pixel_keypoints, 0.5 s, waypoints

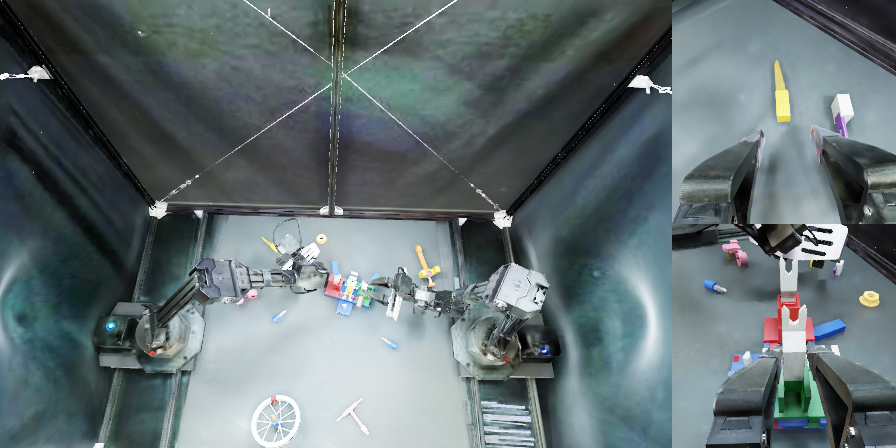R 91 190 1209, -93 -14 34, 28 -86 42, 16. L -170 96 1310, -59 -29 75, 71 -63 32, 37. Camera 1269, 3 -43 -90

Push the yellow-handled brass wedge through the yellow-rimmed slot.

R570607500530599503531591497 L459557527448528526433548524
